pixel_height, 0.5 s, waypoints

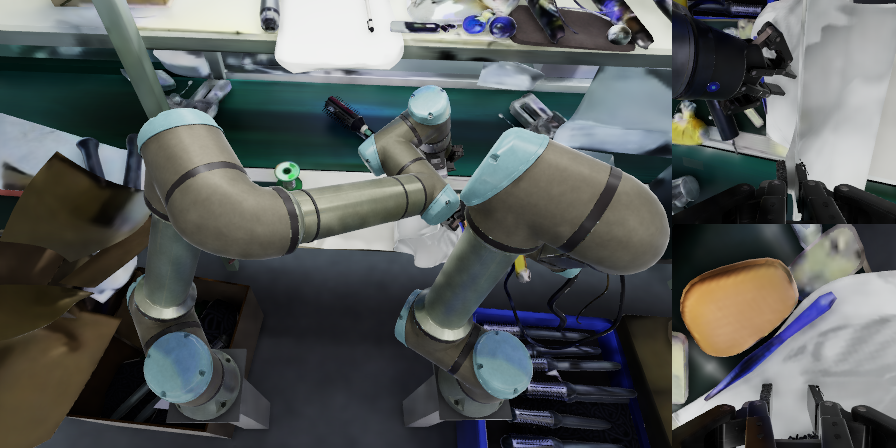R 327 998 611, -33 90 26, -61 1 -79, 32. L 268 821 658, 29 92 26, -96 29 2, 9. Camera 1016, 1 86 51, 100 -1 0

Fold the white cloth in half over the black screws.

R450218023499500500499 L447171179500500499491
